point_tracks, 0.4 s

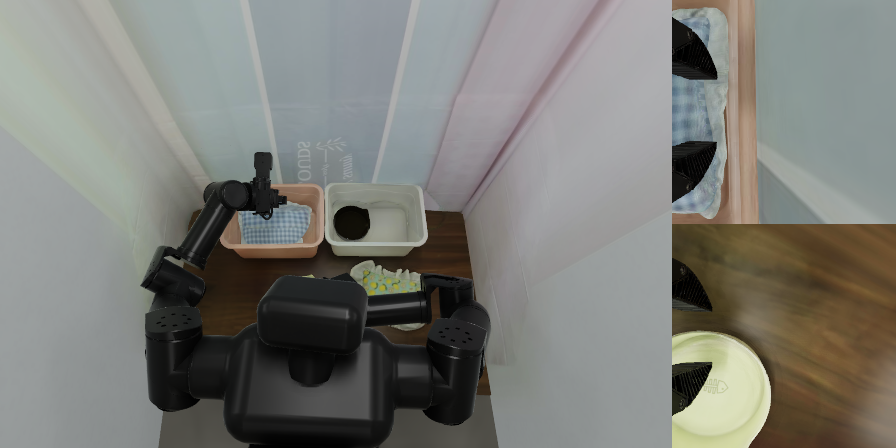R -74 273 1326, -25 36 90, -38 -89 25, 43. L -211 -76 1383, -2 -1 100, 100 2 2, 53. Camera 1383, 2 -39 -92
0: (320.6, 304.3, 1.218)
1: (316.1, 321.1, 1.318)
2: (308.8, 302.0, 1.334)
10: (265.6, 198.7, 1.263)
11: (282.4, 200.8, 1.383)
12: (259.8, 200.3, 1.382)

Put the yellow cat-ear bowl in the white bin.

0: (321.1, 306.3, 1.237)
1: (313.8, 316.3, 1.343)
2: (311.6, 310.3, 1.348)
10: (268.2, 202.4, 1.310)
11: (283.6, 204.8, 1.431)
12: (262.0, 204.7, 1.429)
